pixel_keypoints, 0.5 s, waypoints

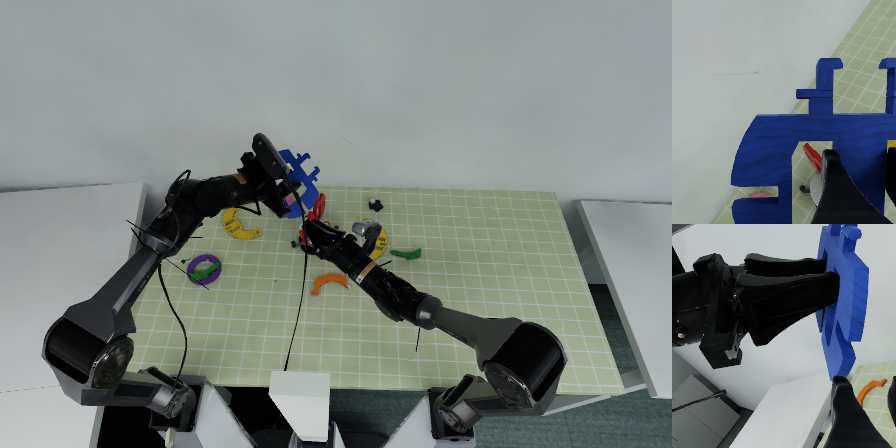R -47 4 781, -73 -62 30, 42 -6 90, 24. L -94 -90 776, 57 -21 79, 56 81 -18, 28. Camera 944, 2 -55 -83

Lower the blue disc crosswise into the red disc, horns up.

R519558495471502496480500489 L410444496458437498453426492
